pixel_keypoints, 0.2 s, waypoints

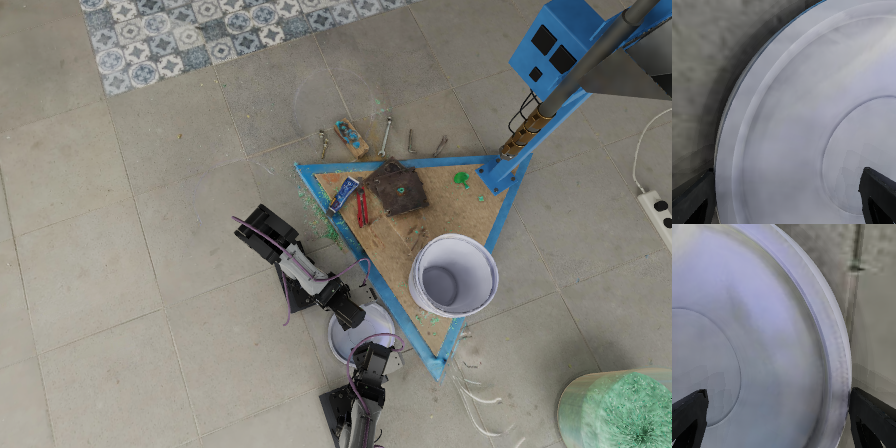R 103 400 1211, 11 -8 99, 39 92 4, 73. L 52 270 1245, 37 39 84, 38 76 -52, 72. Camera 1262, 0 -27 -96

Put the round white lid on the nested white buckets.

R535723454530673457541712460 L507624450527656453515620453
